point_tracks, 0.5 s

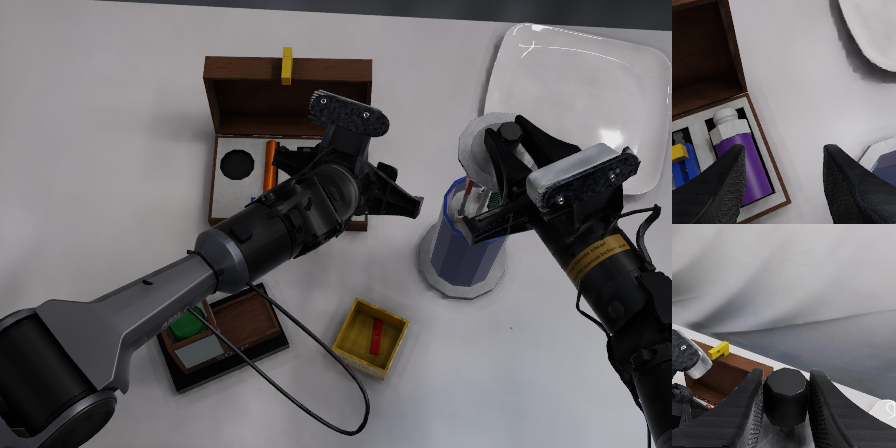R 156 -78 755, -41 -76 51, 91 -39 16, 23. L 33 -63 945, 30 -25 92, 91 35 -21, 42. Camera 985, 0 -39 -92
0: (584.6, 239.5, 0.694)
1: (488.2, 146.3, 0.752)
2: (530.3, 128.4, 0.759)
10: (332.3, 190.2, 0.834)
11: (390.9, 177.2, 0.938)
12: (340.0, 158.8, 0.951)

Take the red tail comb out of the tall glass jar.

0: (585.7, 239.7, 0.692)
1: (500.8, 141.0, 0.751)
2: (520.3, 132.8, 0.755)
10: (321.1, 167.7, 0.793)
11: (403.4, 174.4, 0.883)
12: (366.0, 142.1, 0.902)
